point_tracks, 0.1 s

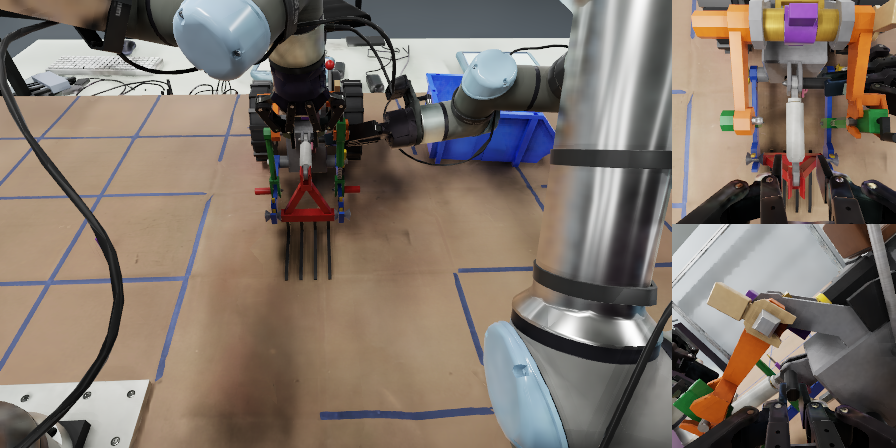R -10 -166 762, -99 15 -4, -5 -7 100, 14. L -53 -142 654, 0 50 87, 100 -5 3, 33. Camera 562, 1 -71 -70
0: (391.0, 130.5, 0.766)
1: (331.0, 138.1, 0.745)
2: (330.4, 140.7, 0.778)
10: (298.9, 81.2, 0.550)
11: (320.2, 139.0, 0.655)
12: (288.7, 140.3, 0.653)

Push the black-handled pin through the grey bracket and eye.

0: (391.8, 130.0, 0.758)
1: (331.0, 140.3, 0.751)
2: (330.6, 137.6, 0.769)
10: (299.2, 79.9, 0.548)
11: (320.6, 137.9, 0.653)
12: (289.0, 139.2, 0.652)
